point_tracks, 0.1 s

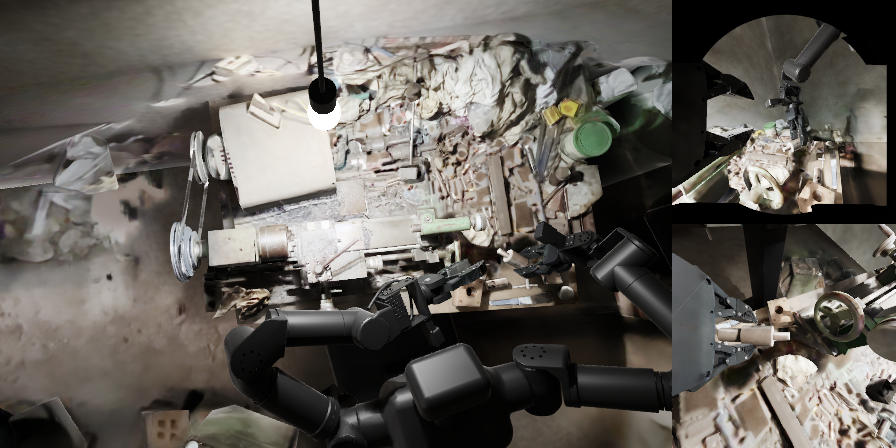R 539 114 1354, -43 27 86, 36 -83 43, 41. L 341 101 1139, 85 -39 35, -37 2 93, 57. Camera 1490, 0 -8 -100
0: (554.9, 254.3, 1.250)
1: (518.6, 272.0, 1.341)
2: (522.4, 254.0, 1.367)
10: (436.8, 286.7, 1.097)
11: (465.0, 264.3, 1.175)
12: (485.3, 266.3, 1.103)

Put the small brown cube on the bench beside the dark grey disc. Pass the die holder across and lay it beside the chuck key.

0: (551.0, 265.5, 1.293)
1: (523.5, 271.4, 1.406)
2: (524.1, 264.9, 1.410)
10: (435.3, 287.4, 1.101)
11: (462.9, 265.6, 1.180)
12: (483.4, 267.3, 1.109)
